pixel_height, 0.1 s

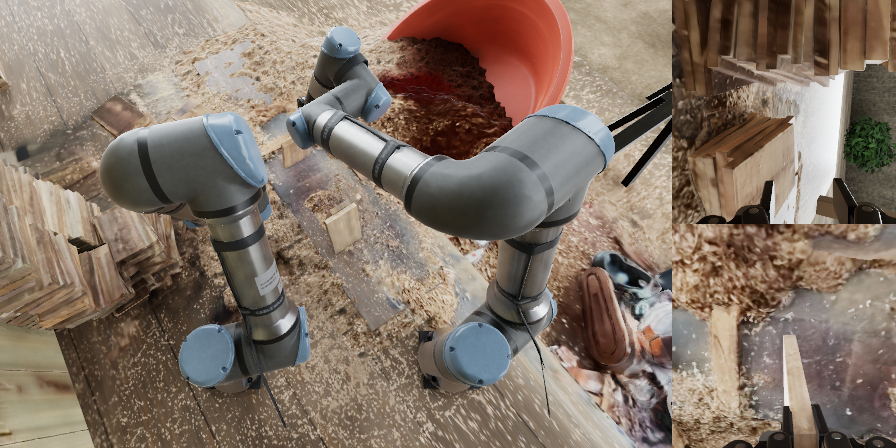R -94 784 631, -32 95 1, 55 19 -81, 16. L -405 797 650, -63 35 69, -28 -93 22, 44. Camera 949, -2 91 41, 100 2 0

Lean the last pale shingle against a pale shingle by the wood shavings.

R308134164500500500484 L205138131500500500499
